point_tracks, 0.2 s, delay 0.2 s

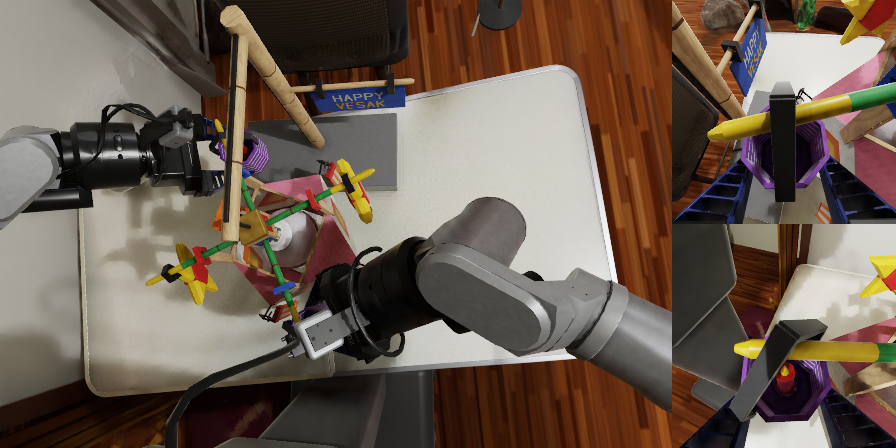R -26 146 578, -58 44 69, -46 -87 18, 58. L -144 -111 641, 87 -11 48, 21 97 -14, 58. Camera 903, -19 -11 -98
0: (371.1, 299.6, 0.495)
1: (330.5, 350.9, 0.571)
2: (306.0, 301.2, 0.585)
10: (164.8, 156.8, 0.583)
11: (249.9, 177.5, 0.635)
12: (241.3, 131.5, 0.646)

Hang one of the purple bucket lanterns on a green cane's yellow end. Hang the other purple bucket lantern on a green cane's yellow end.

0: (372.1, 298.5, 0.500)
1: (330.4, 347.3, 0.577)
2: (308.3, 302.1, 0.589)
10: (166.1, 156.9, 0.587)
11: (250.1, 175.8, 0.640)
12: (242.3, 133.6, 0.651)
